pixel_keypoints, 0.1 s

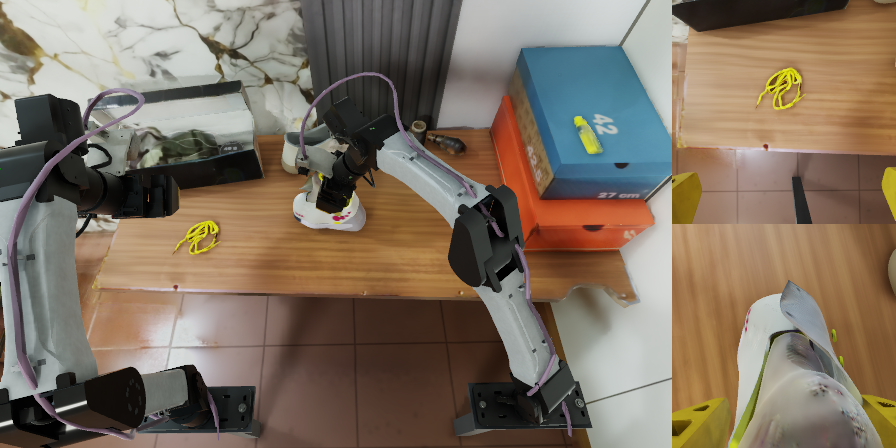R -23 -72 893, -46 34 82, 19 -86 47, 64. L -319 -38 658, 1 5 100, 100 -4 -1, 94. Camera 844, -3 -51 -86

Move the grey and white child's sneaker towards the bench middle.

R515422521487476525491449508
